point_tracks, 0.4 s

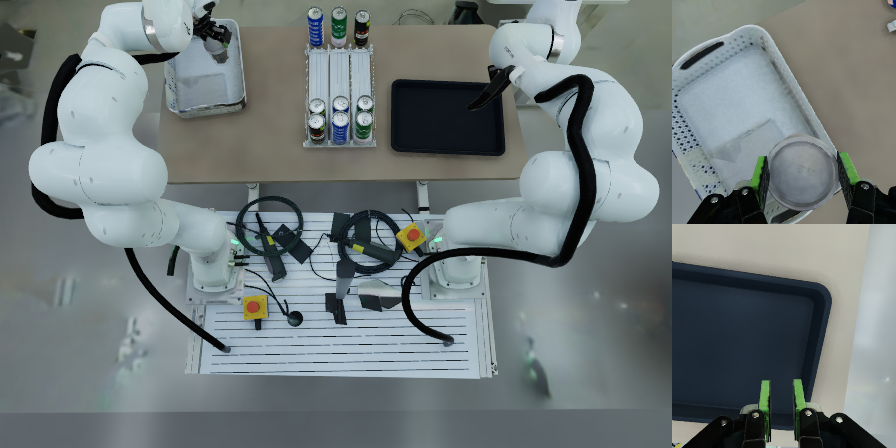R 501 -423 1135, 0 25 97, 100 -8 3, 19. L -358 -545 1101, 10 -5 99, 95 30 -8, 65. Camera 1151, 0 -24 -97
0: (518.6, 59.2, 1.019)
1: (493.4, 86.2, 1.135)
2: (506.1, 85.3, 1.136)
10: (196.0, 20.3, 0.982)
11: (228.6, 44.0, 1.098)
12: (202.2, 36.5, 1.105)

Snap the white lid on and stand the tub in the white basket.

0: (518.6, 59.2, 1.019)
1: (493.4, 86.2, 1.135)
2: (506.1, 85.2, 1.136)
10: (191.4, 31.9, 1.034)
11: (216.5, 50.8, 1.152)
12: (203.0, 47.4, 1.155)
